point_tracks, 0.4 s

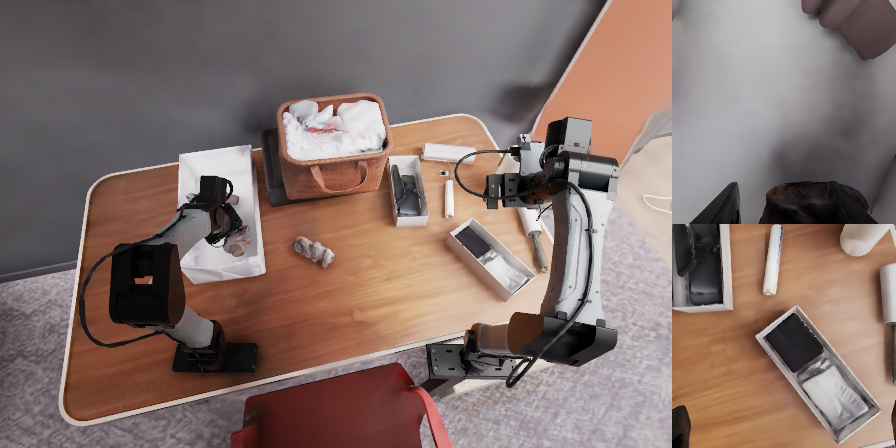R 366 -58 788, -1 6 100, 100 1 1, 98. L -309 7 1040, -12 10 99, 80 -58 16, 43. Camera 956, -1 -51 -86
0: (541.7, 187.6, 0.668)
1: (481.9, 196.3, 0.787)
2: (537.7, 196.8, 0.788)
10: (216.8, 222.2, 0.922)
11: (234.7, 220.1, 1.045)
12: (215.4, 233.2, 1.035)

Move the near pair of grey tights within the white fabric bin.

10: (227.9, 237.1, 0.942)
11: (239.9, 234.5, 1.062)
12: (233.9, 238.5, 1.061)
